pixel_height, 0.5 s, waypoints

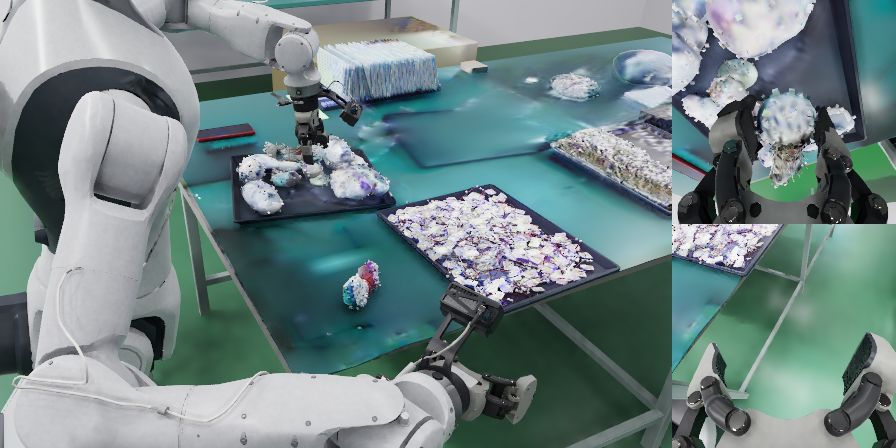R 201 566 562, 62 34 70, 75 0 -66, 121. L -54 569 1244, 10 99 3, -19 5 -98, 53. Camera 690, 0 52 85, 100 0 0

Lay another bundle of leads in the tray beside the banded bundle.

R489369124 L311181046500496501460
